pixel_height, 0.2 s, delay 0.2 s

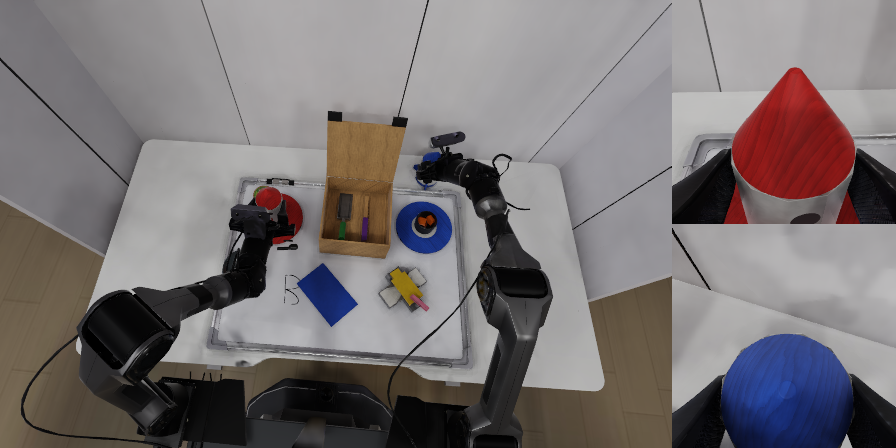R 266 807 524, -18 76 62, 96 0 27, 60. L -145 760 382, 9 33 94, 100 -1 -9, 62. Camera 876, 1 92 40, 100 -1 0

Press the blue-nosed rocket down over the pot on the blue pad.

R436161106496497499489 L269207108499500501488
